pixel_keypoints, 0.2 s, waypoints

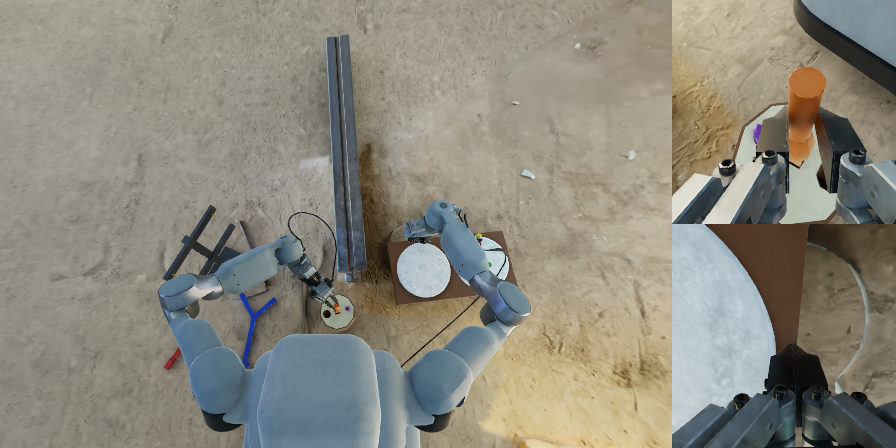R 329 64 1408, -5 31 95, -21 -93 30, 0. L 1 306 1253, 55 74 39, -71 66 -24, 16. Camera 1516, -1 -36 -93

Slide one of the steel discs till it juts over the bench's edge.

R587510500580526500578520500 L482590501499626502503621499
